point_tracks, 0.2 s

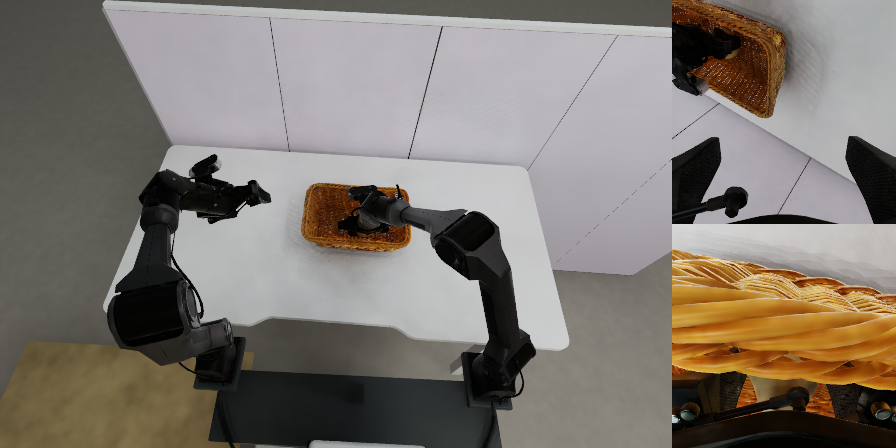R 84 14 1084, -2 24 97, -99 10 -4, 59. L -200 -43 873, 48 7 88, -85 30 44, 100. Camera 958, 1 -53 -85
0: (370.0, 218.2, 0.967)
1: (379.3, 227.5, 1.085)
2: (351.8, 230.1, 1.082)
10: (208.5, 198.6, 0.768)
11: (229.9, 213.1, 0.900)
12: (268.9, 196.5, 0.847)

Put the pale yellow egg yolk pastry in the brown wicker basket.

0: (370.4, 220.0, 0.973)
1: (382.8, 228.3, 1.092)
2: (349.6, 231.7, 1.088)
10: (208.6, 198.7, 0.768)
11: (230.0, 213.2, 0.900)
12: (268.9, 196.6, 0.847)
